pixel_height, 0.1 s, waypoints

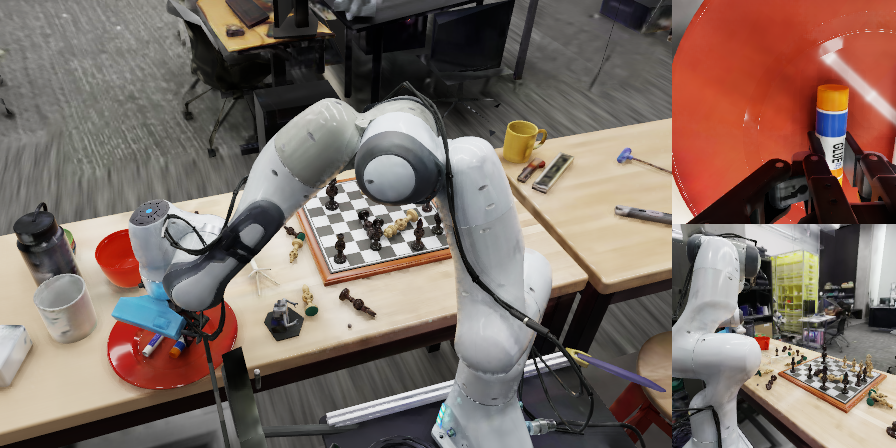R -313 946 759, 0 100 0, -93 0 38, 19. Camera 965, 0 64 77, 100 0 0

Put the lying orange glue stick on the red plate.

R185339020500499500481
